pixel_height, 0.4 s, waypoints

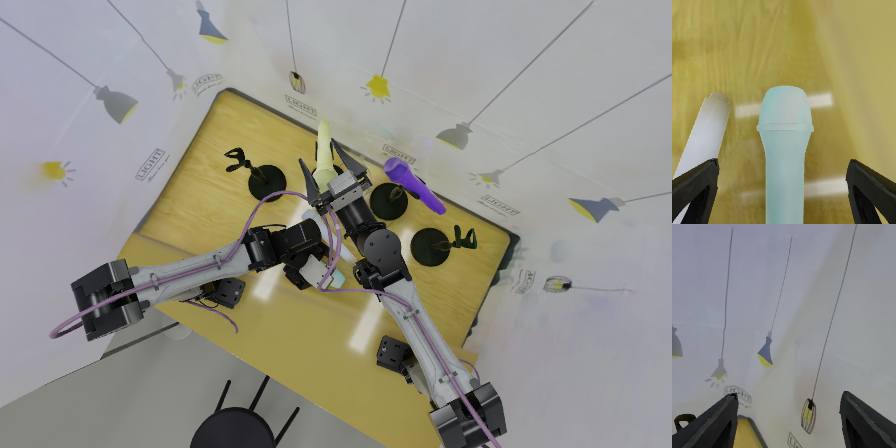R -30 471 166, -52 -24 82, 86 -14 50, 58. L -44 771 -45, 52 77 -36, -57 1 -82, 74. Camera 856, 0 99 10, 100 0 0

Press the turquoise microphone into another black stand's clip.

R320156385500500500501 L333277024499501499499
